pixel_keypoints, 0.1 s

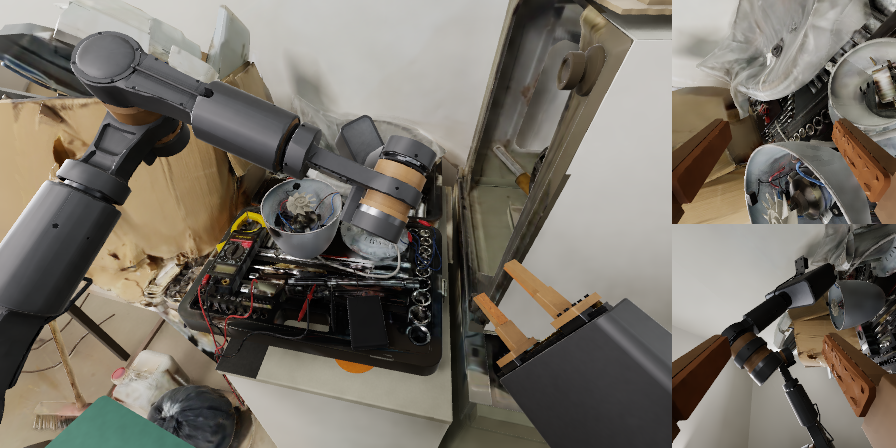R 165 66 318, -48 -69 54, -19 69 70, 49. L 40 -91 592, -12 -8 99, 46 88 13, 57. Base. Head 24 44. Camera 506, -7 -74 -67

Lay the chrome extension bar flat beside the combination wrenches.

R780780500688566495646627505 L537421489531455491514402491 B500500500 E500500
